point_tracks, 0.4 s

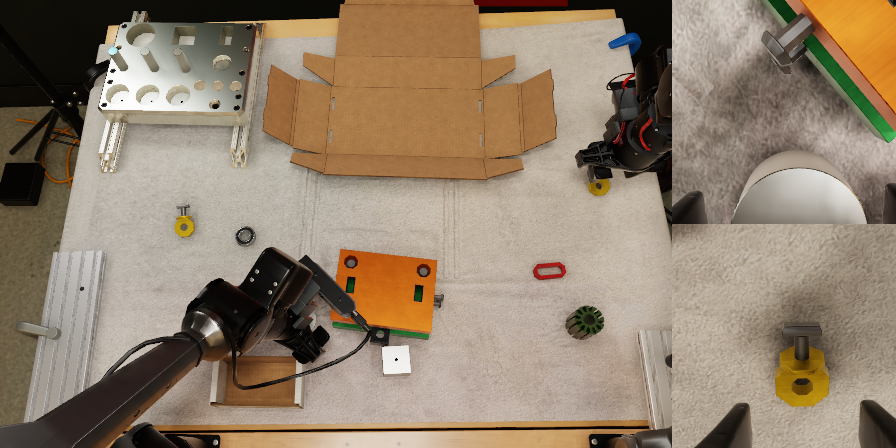R 407 -77 859, 6 29 95, 99 -13 -2, 46. L -53 139 842, 25 18 95, 69 66 -31, 74. Camera 853, -7 -37 -93
0: (648.2, 136.4, 0.744)
1: (588.8, 174.9, 0.859)
2: (633.5, 168.9, 0.858)
10: (269.1, 317.0, 0.728)
11: (321.2, 342.9, 0.827)
12: (278.1, 297.2, 0.856)

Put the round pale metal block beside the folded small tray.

0: (648.2, 136.4, 0.744)
1: (588.9, 174.9, 0.859)
2: (633.4, 168.9, 0.858)
10: (270.0, 317.6, 0.731)
11: (319.5, 342.7, 0.831)
12: (279.4, 300.3, 0.859)
